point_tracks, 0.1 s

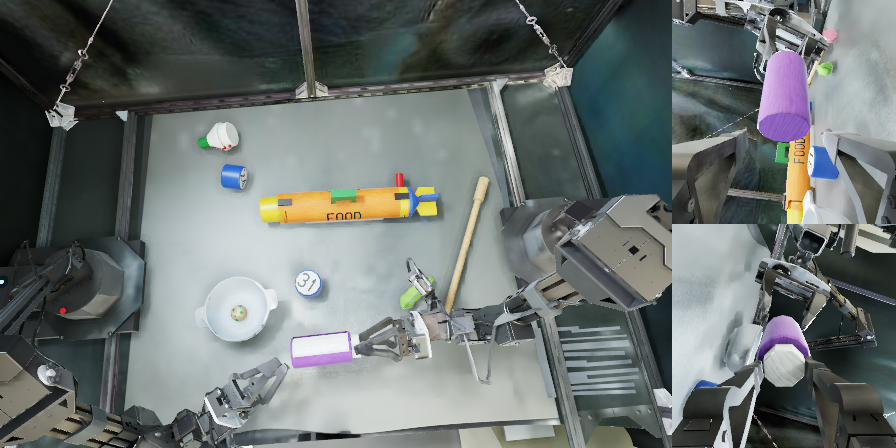R 41 208 699, -99 13 1, -1 -2 -100, 36. L -99 246 695, 83 -53 14, 11 41 91, 61. Camera 835, -1 -32 -95
0: (428.7, 336.0, 0.698)
1: (358.9, 340.1, 0.727)
2: (360.3, 349.2, 0.671)
10: (217.5, 408.7, 0.678)
11: (283.9, 369.0, 0.732)
12: (272.7, 364.9, 0.659)

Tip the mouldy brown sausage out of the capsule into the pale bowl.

0: (428.8, 336.0, 0.697)
1: (359.1, 341.4, 0.717)
2: (360.2, 347.7, 0.678)
10: (213.9, 409.5, 0.676)
11: (281.1, 370.9, 0.732)
12: (270.0, 364.8, 0.659)
